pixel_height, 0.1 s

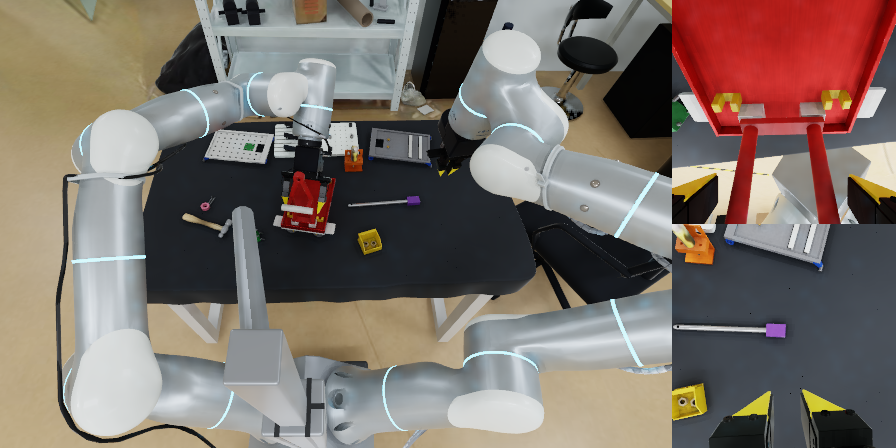R 292 713 630, -3 99 17, 98 0 18, 17. L -80 830 593, -12 71 -69, 98 -2 -18, 82. Camera 965, 1 84 55, 100 -2 0

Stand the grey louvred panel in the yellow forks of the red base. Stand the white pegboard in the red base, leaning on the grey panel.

R445171252500499500516 L303203145500500500501
